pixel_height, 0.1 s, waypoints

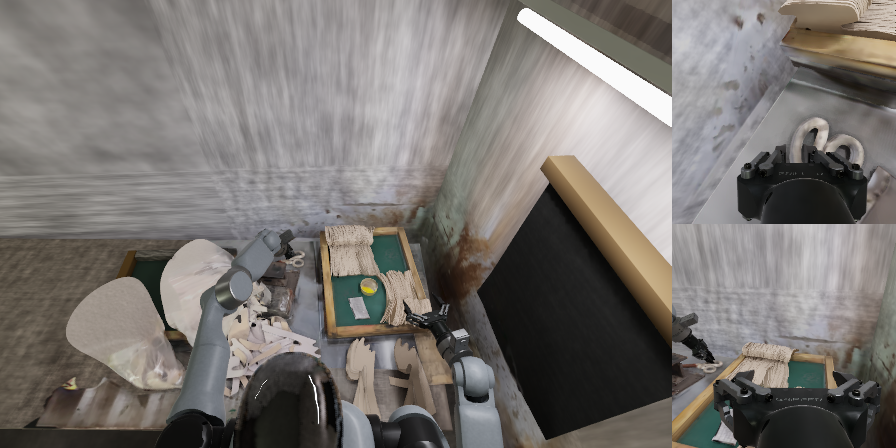R 286 959 500, -27 27 93, 96 0 28, 102. L -181 1222 860, 22 85 47, 55 30 -78, 24. Camera 1231, 1 76 65, 100 -2 0

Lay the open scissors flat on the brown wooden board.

L293252005500500500476
